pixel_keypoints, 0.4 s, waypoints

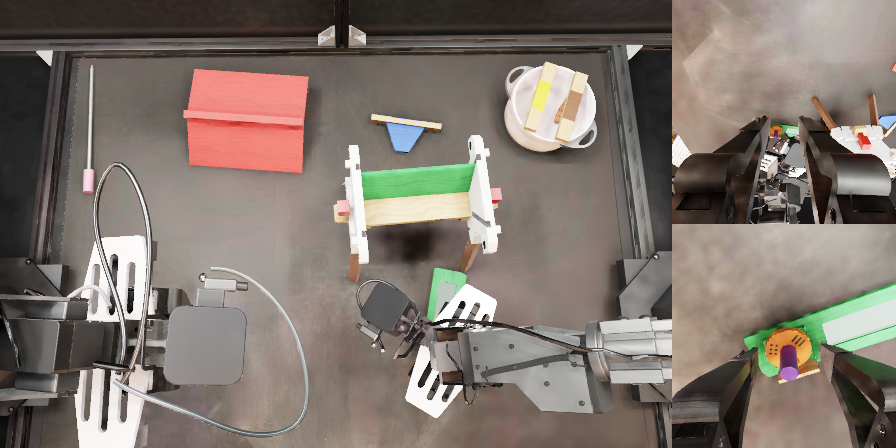R 137 166 663, 2 20 98, 50 -85 17, 46. L -135 102 452, 31 19 93, -1 -98 20, 21. Camera 705, -1 -20 -98

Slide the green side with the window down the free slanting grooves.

R630694424594723437620648439 L251671500354628501352705499
